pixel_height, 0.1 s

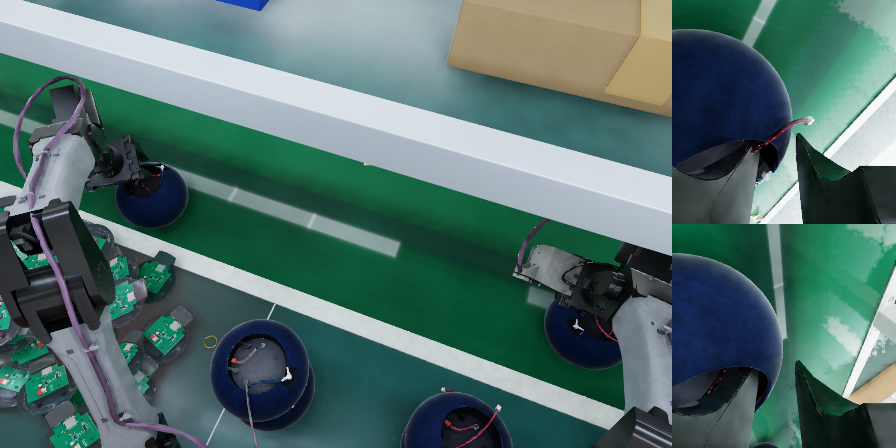R 448 714 297, 21 86 46, 36 -51 78, 27. L -384 717 568, -12 87 47, -23 -48 84, 27. Camera 809, 0 85 52, 100 0 0

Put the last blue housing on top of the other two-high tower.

R603296091499500500499 L144167090501502500499
